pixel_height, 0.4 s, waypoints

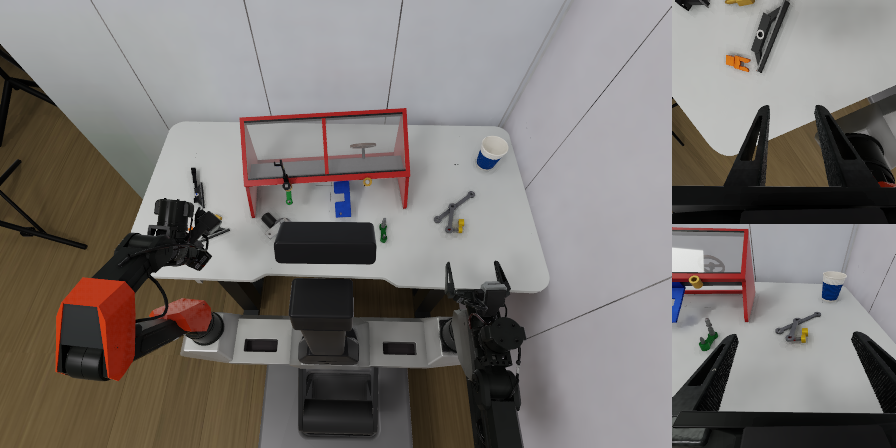R 301 754 302, 0 -2 100, 100 -5 0, 101. L -360 796 369, -4 88 47, 76 33 -56, 38. Camera 892, -1 87 48, 100 2 0

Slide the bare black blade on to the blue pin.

L203236070451526521499
